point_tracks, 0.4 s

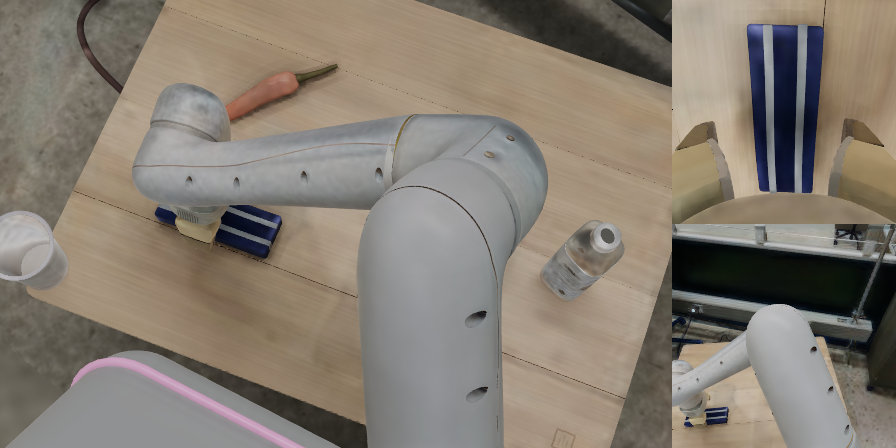R -160 -18 1317, 0 26 96, -35 90 -25, 89. Camera 1310, 0 -27 -96
0: (204.0, 183.4, 1.201)
1: (230.8, 174.2, 1.330)
2: (199.7, 248.0, 1.303)

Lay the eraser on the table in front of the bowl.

0: (206.9, 192.3, 1.226)
1: (233.1, 182.5, 1.356)
2: (202.4, 255.9, 1.328)
